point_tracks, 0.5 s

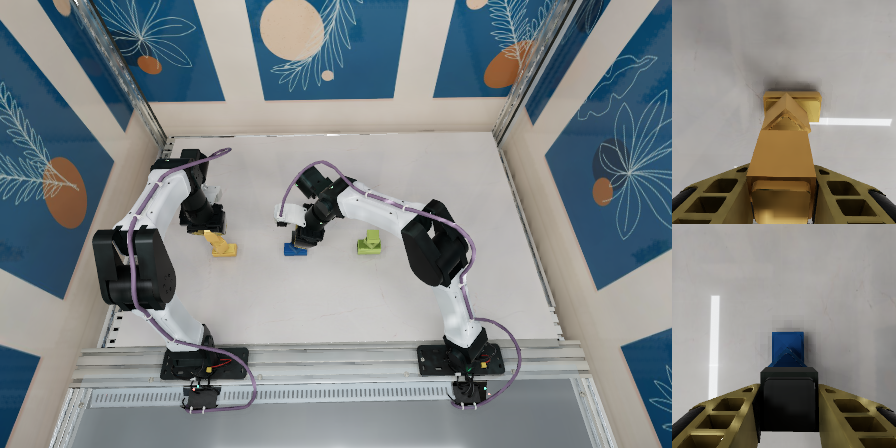R -98 33 981, -50 46 74, -1 -85 52, 31. L -321 22 949, 0 52 86, 100 -2 1, 31. Camera 939, 0 -52 -86
0: (320.1, 215.0, 0.893)
1: (298.7, 244.9, 0.968)
2: (299.5, 228.2, 0.995)
10: (196.2, 206.6, 0.846)
11: (221.3, 232.4, 0.949)
12: (201.3, 232.8, 0.949)

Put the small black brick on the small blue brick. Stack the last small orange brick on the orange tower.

0: (320.1, 214.4, 0.891)
1: (299.0, 243.9, 0.967)
2: (299.7, 228.7, 0.992)
10: (196.2, 206.6, 0.846)
11: (220.4, 232.5, 0.949)
12: (202.3, 232.8, 0.949)
